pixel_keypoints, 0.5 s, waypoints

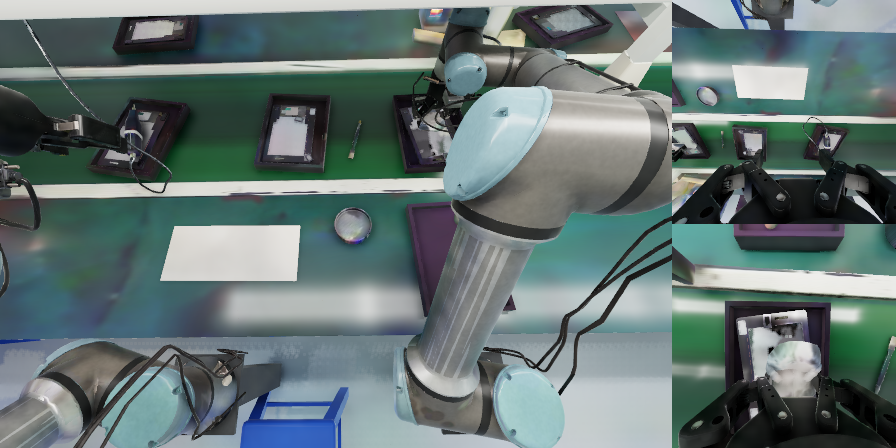R 286 -308 878, 2 41 91, -100 8 -1, 62. L -373 -119 449, 1 -3 100, -100 3 1, 87. Camera 753, -2 -41 -91

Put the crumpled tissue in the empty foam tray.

R611308472609356475586359475 L175350500227388500297385500
